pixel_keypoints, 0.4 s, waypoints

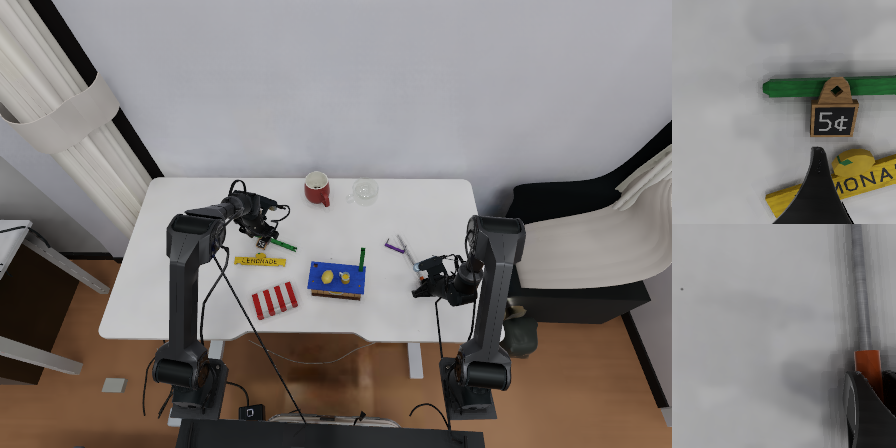R 279 185 1147, -18 5 98, 93 -32 19, 11. L -240 42 1172, 2 45 89, 92 34 -20, 50. Camera 1090, -1 -52 -85

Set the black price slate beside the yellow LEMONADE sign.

R606595500586589501591586499 L415492516431525514415515512
